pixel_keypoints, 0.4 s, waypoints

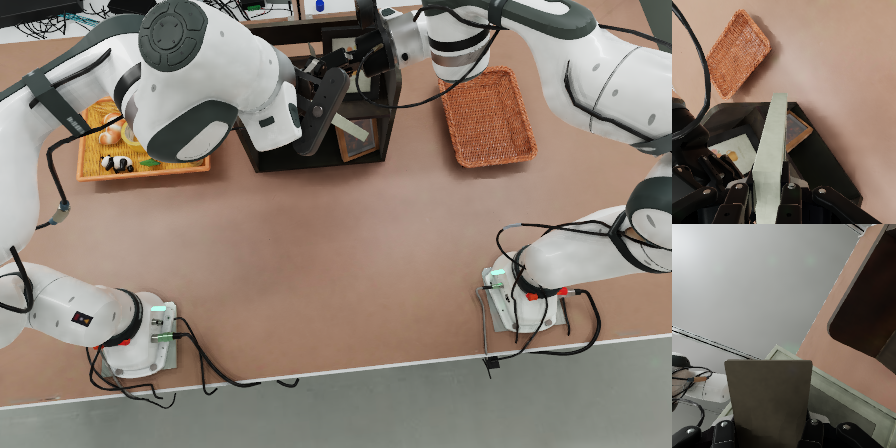R -62 -278 762, -94 30 14, 9 -17 98, 45. L -29 -200 689, 35 -7 93, -46 85 24, 21. Camera 1113, -1 -31 -95

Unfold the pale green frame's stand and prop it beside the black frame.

R546248495484274519486278468 L442306508470338505475322513
